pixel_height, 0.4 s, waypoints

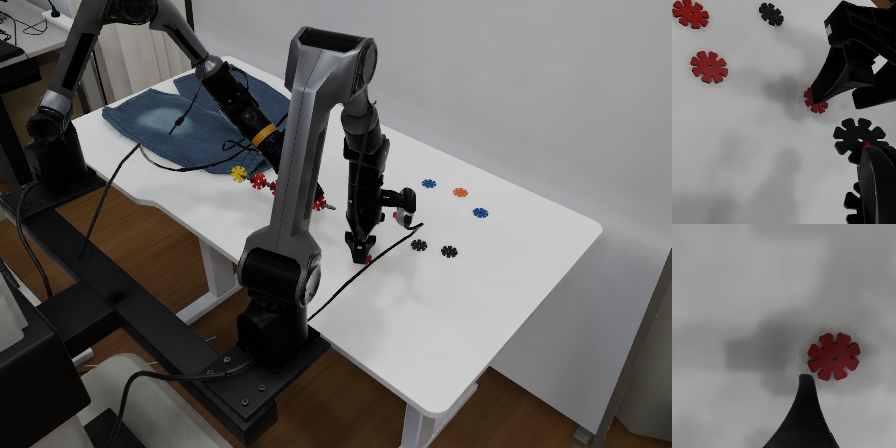R 47 756 805, -2 100 -3, -10 -3 -99, 50. L -40 687 883, 65 58 -49, -18 -50 -85, 1. Camera 794, 0 66 76, 100 0 0

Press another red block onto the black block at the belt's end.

R362246035502499499501 L313193107498501500499
